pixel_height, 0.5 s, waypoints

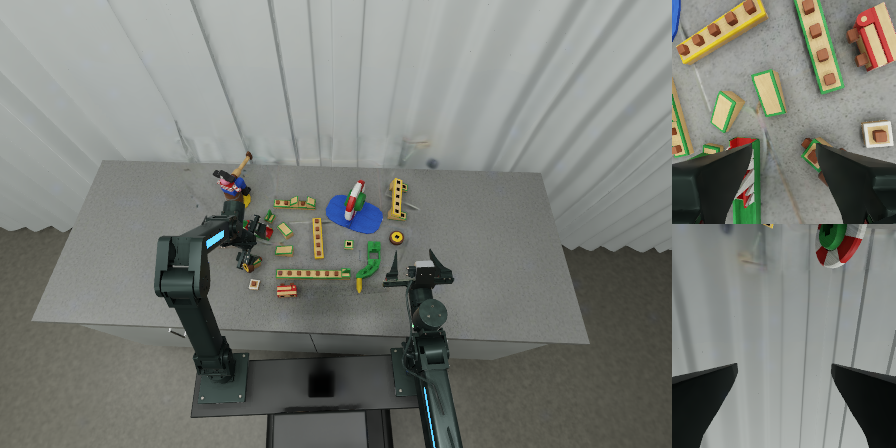R 196 831 345, -4 4 100, -100 2 -4, 86. L -252 1027 452, 26 95 17, -30 25 -92, 58. Camera 1137, -1 89 46, 100 1 0

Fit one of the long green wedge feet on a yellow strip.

L274248041463479469501
